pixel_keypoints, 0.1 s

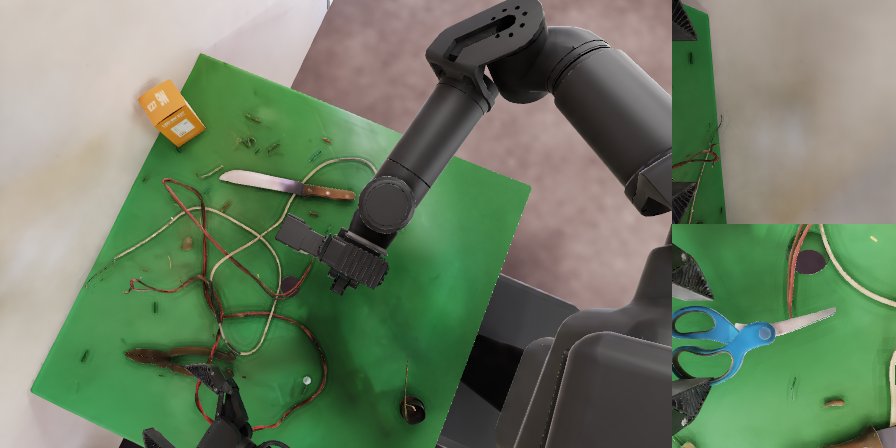R 28 79 854, 0 15 99, 47 -88 13, 66. L -272 259 670, -82 -47 33, 53 -84 10, 108. Camera 918, 0 -15 -99

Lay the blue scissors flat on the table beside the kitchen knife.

R513560499503587501519544497
